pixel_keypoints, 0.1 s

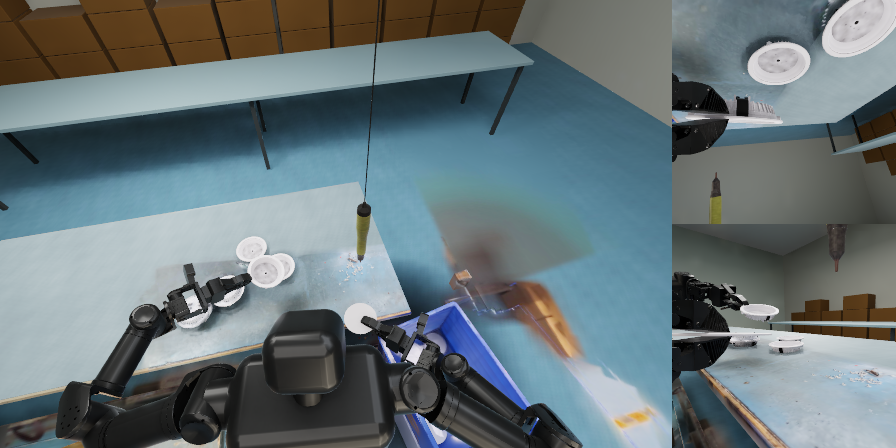R 101 339 1027, -82 -35 45, 11 68 72, 2. L -322 199 1075, 74 -24 62, 38 -61 -69, 5. Camera 1130, -3 -63 -78

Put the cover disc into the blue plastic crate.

R579686483548656502548659494 L388605512418579519418581511
